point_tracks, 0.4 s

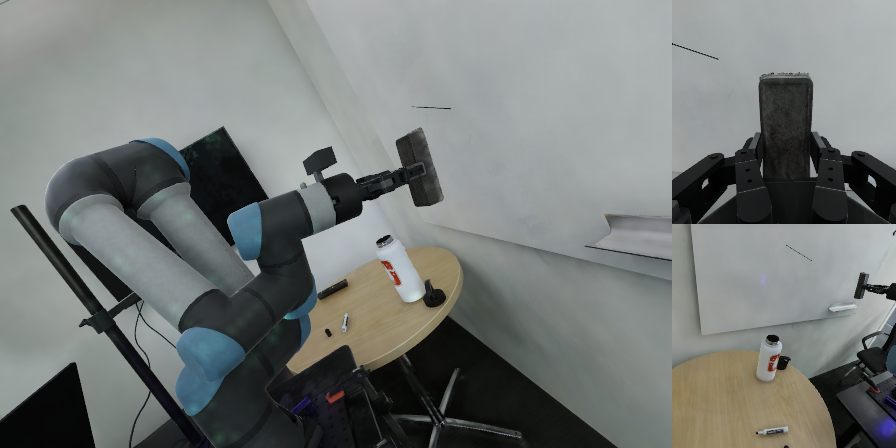R 122 -87 554, 89 -36 28, 31 1 -95, 42. Camera 546, -50 -85 -18
0: (345.4, 196.5, 0.520)
1: (398.1, 175.6, 0.584)
2: (416.9, 170.6, 0.525)

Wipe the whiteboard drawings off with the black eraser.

0: (344.1, 198.2, 0.520)
1: (402.3, 175.7, 0.565)
2: (409.2, 173.9, 0.544)
